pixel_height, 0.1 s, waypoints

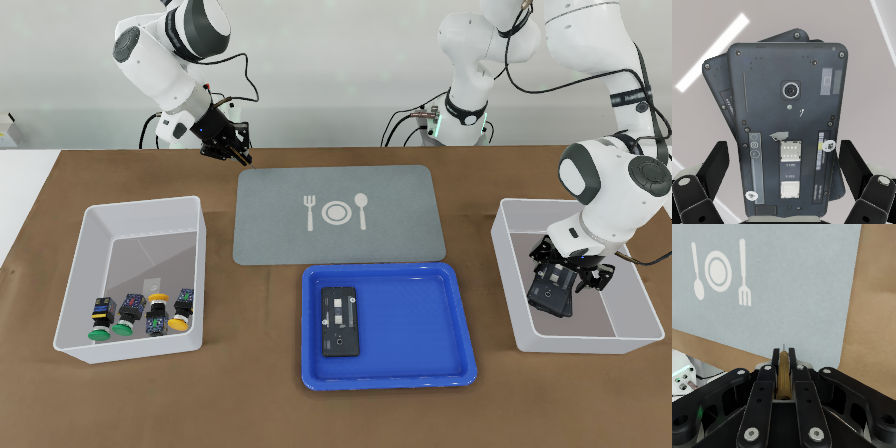R -198 736 713, 47 88 5, -88 47 -9, 11. L 497 829 452, 1 100 0, -83 1 55, 87. Camera 853, 2 81 58, 100 -2 0

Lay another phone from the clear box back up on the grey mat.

R246159116500499500489 L555279023500500501501
